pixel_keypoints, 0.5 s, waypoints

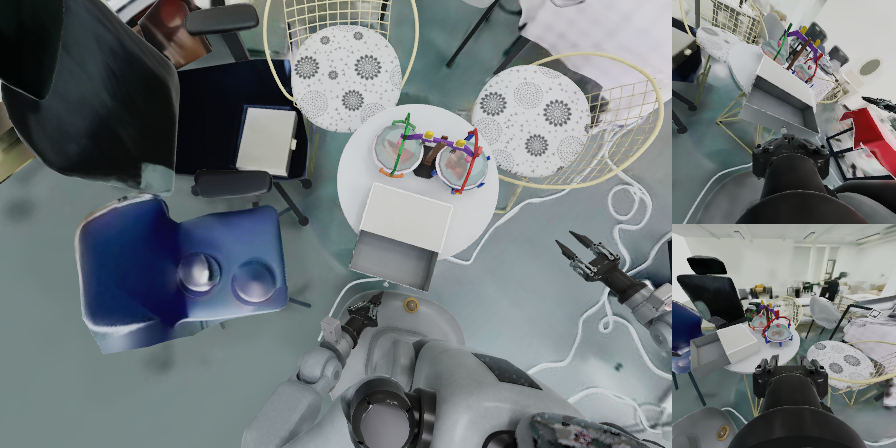R 593 38 945, -47 -66 59, 84 -53 7, 44. L 132 201 1056, 59 -49 64, 78 16 -60, 0. Camera 1141, 0 -12 -99

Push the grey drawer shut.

R770573500717533500739511500 L528624513554587512548584512
